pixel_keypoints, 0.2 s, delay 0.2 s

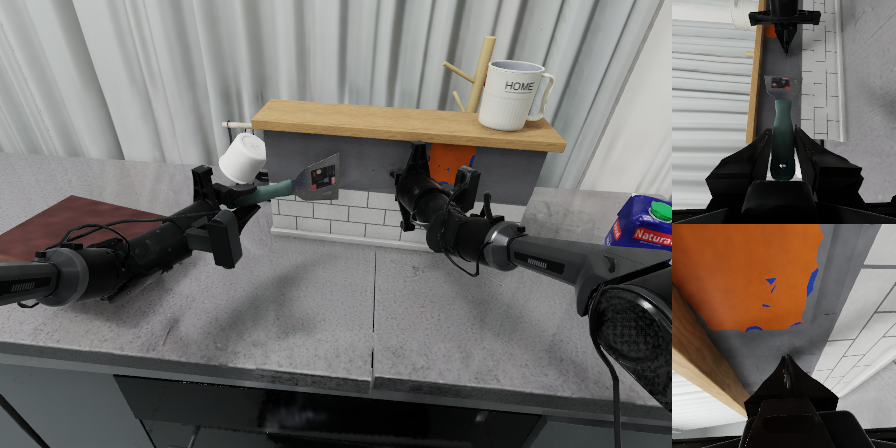R 117 -92 695, -23 -50 83, 0 86 52, 0. L -141 -41 606, 60 -44 67, 1 84 54, 27. Camera 503, 2 -82 -58

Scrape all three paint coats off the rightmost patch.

R607480438581419444579435446 L349513500415477495412447505
